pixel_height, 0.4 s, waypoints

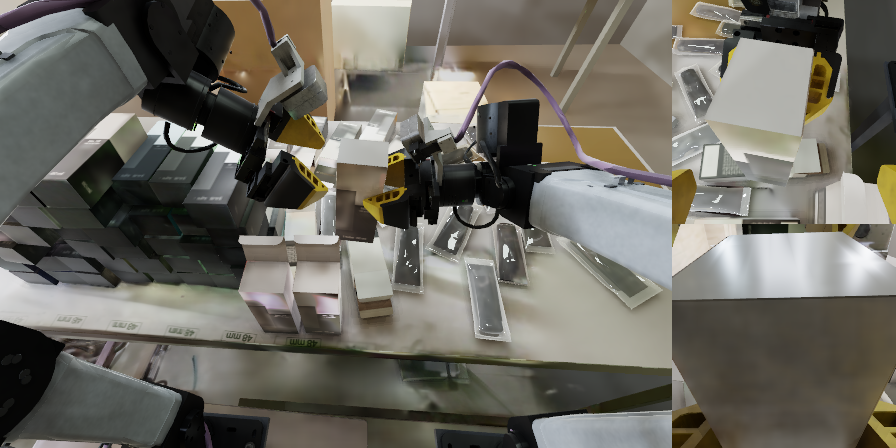R 42 317 317, -98 16 13, 13 -1 99, 48. L -34 255 303, 80 60 3, 7 -4 -100, 94. Camera 550, -3 78 63, 100 4 0

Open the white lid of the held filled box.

R373204211512495494496 L329170291496513498501
